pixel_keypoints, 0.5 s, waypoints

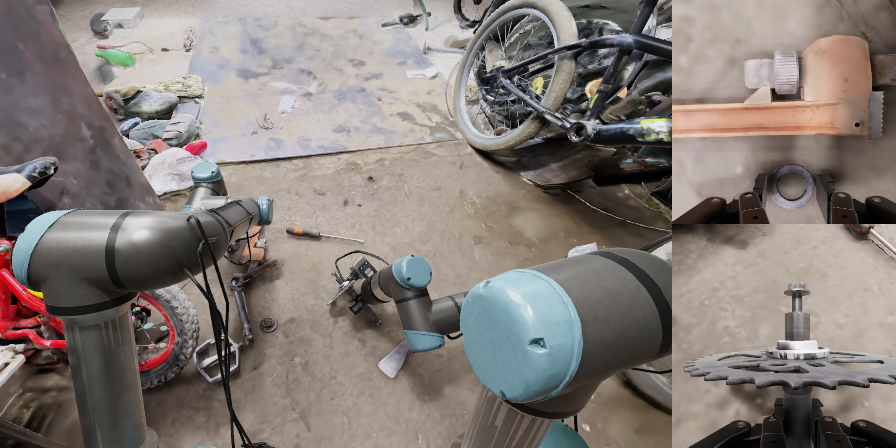R 59 215 990, -33 38 86, 66 -56 50, 23. L -340 69 1156, 1 67 75, -18 74 -65, 45. Camera 925, 0 -66 -75

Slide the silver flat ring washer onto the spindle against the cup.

R539600501519617506523610495 L389496502395542505402523499
